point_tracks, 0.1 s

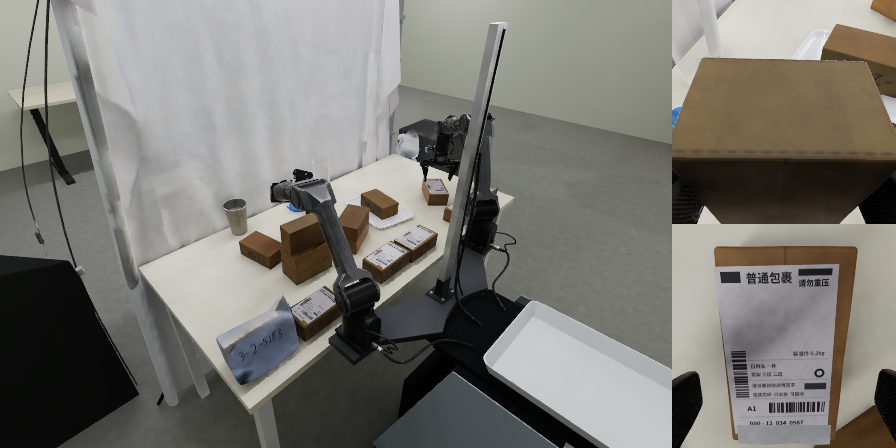R 437 -200 1570, 1 83 56, 100 -1 0, 99. L -76 -99 1355, 47 0 88, 84 30 -44, 78. Camera 815, 0 -83 -56
0: (441.5, 151.4, 1.503)
1: (423.6, 177.8, 1.570)
2: (451.1, 177.4, 1.570)
10: (297.5, 195.2, 1.249)
11: (326.5, 201.1, 1.333)
12: (304.9, 194.0, 1.377)

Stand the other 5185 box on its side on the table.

0: (440.7, 156.3, 1.516)
1: (422.5, 182.0, 1.584)
2: (450.0, 181.9, 1.584)
10: (297.3, 199.5, 1.258)
11: (324.9, 204.6, 1.345)
12: (305.7, 198.2, 1.384)
